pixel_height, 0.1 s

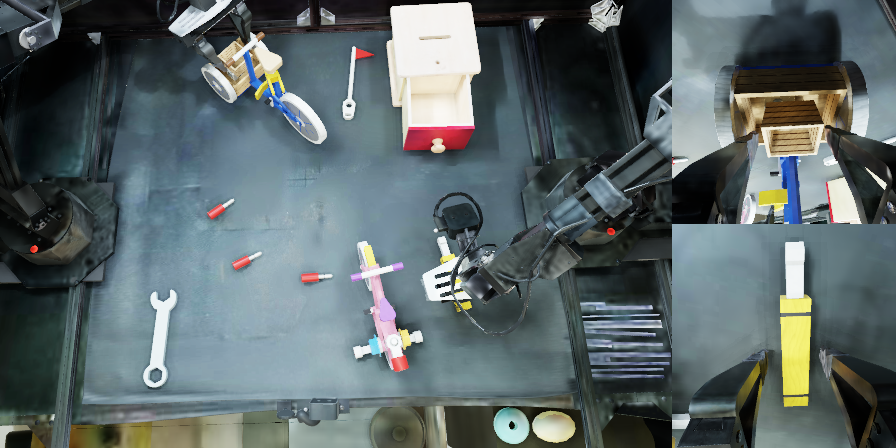R 200 897 180, -5 99 16, 97 0 25, 44. L -198 837 598, 24 94 -23, 68 0 74, 56. Camera 914, -1 95 30, 100 1 0

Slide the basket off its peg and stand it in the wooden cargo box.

R457282017500500500501 L235056078500501500503
